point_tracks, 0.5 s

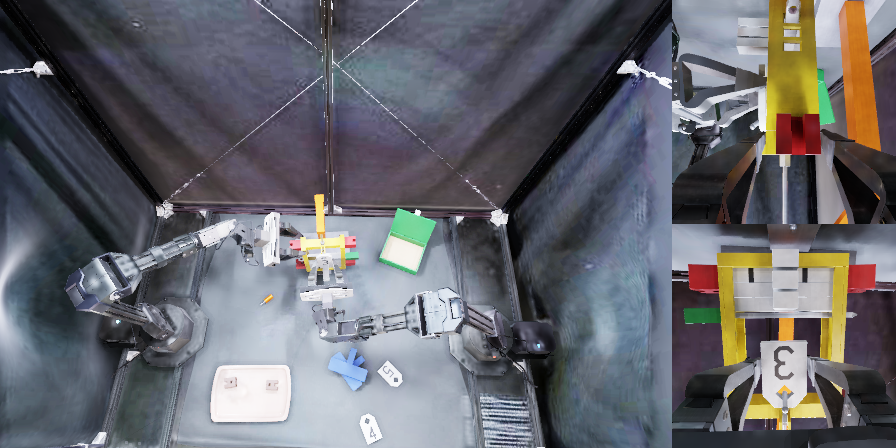R -33 115 1177, -8 -79 61, -100 9 -2, 43. L -99 61 1135, 77 25 59, -6 -89 45, 42. Camera 1236, 0 -45 -89
0: (327.5, 299.1, 1.103)
1: (335.5, 261.7, 1.177)
2: (314.3, 263.5, 1.176)
10: (265.2, 235.5, 1.063)
11: (301.4, 235.4, 1.149)
12: (301.9, 255.0, 1.121)

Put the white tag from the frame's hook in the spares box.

0: (326.4, 297.3, 1.086)
1: (332.9, 261.9, 1.170)
2: (313.6, 263.7, 1.167)
10: (265.2, 235.6, 1.063)
11: (301.6, 241.8, 1.139)
12: (301.8, 248.4, 1.130)
